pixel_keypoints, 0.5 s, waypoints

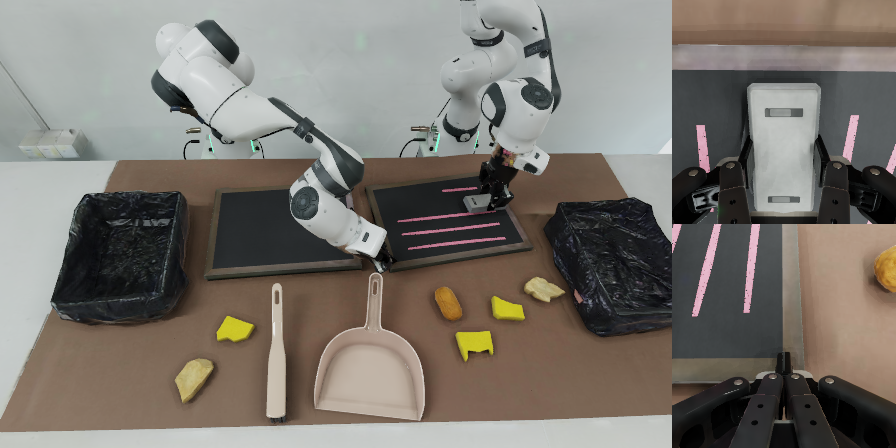R 143 94 1002, 61 39 69, 17 79 -59, 0. L 430 -65 1105, -1 62 79, 19 77 -60, 48. Camera 889, 0 -60 -80

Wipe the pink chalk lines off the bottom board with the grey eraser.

R529532505554553502555559507 L637440494626489506623478484
